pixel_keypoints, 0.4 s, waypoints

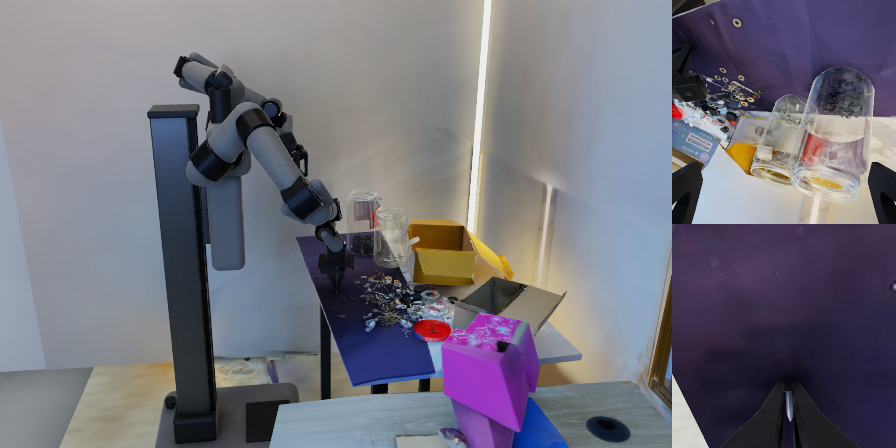R 2 183 1866, 1 89 45, 100 2 -5, 5. L -115 -166 2076, 40 91 -3, 21 -5 98, 89. Camera 826, 0 -94 -34

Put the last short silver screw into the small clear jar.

R502526499500579498506580499 L451375500469425500461424500
